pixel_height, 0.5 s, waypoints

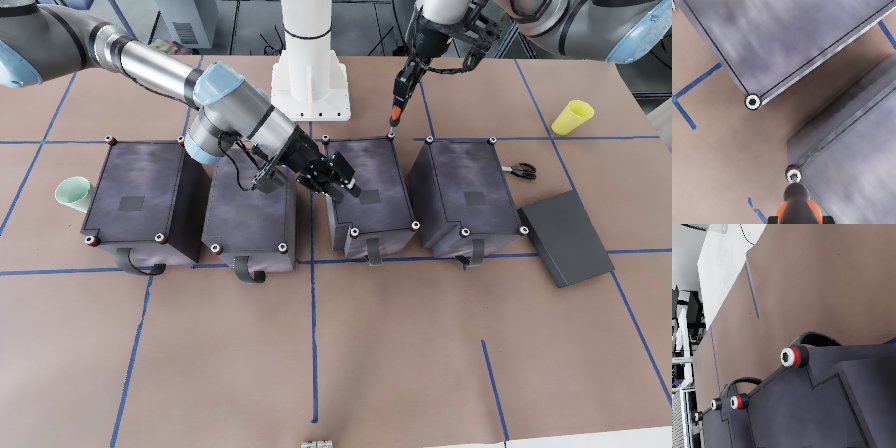R 48 514 298, 74 60 -32, -55 80 23, 56. L 163 418 481, -5 100 4, -55 0 -83, 33. Camera 705, 4 91 41, 100 -5 0

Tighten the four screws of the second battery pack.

R347196187500500501501 L404099282500509500477
